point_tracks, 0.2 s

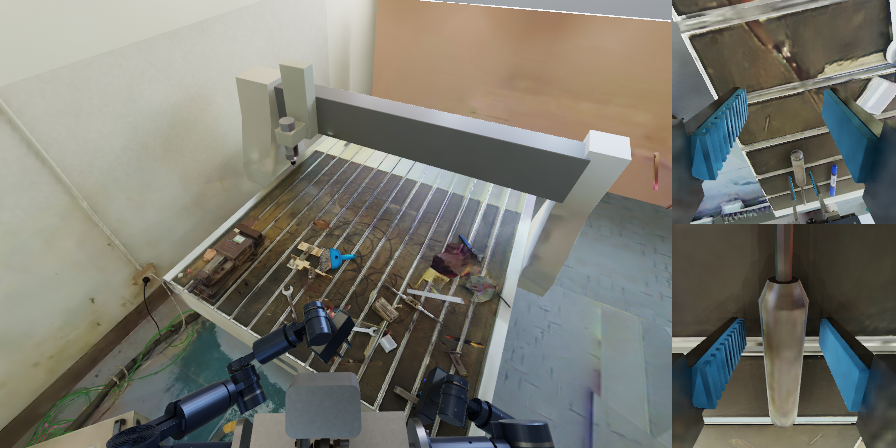R 291 629 1100, -15 61 78, -51 63 -59, 43. L 31 457 1117, 32 67 67, 62 -68 39, 43. Camera 1257, -3 -69 -72
0: (431.1, 394.9, 1.007)
1: (421.1, 392.4, 1.119)
2: (414.8, 409.6, 1.082)
10: (333.7, 336.6, 1.036)
11: (349.7, 343.4, 1.129)
12: (339.2, 358.1, 1.105)

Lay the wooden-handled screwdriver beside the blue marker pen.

0: (430.9, 394.8, 1.007)
1: (420.9, 392.5, 1.119)
2: (414.7, 409.4, 1.082)
10: (333.8, 336.6, 1.036)
11: (349.7, 343.5, 1.129)
12: (339.2, 358.1, 1.105)
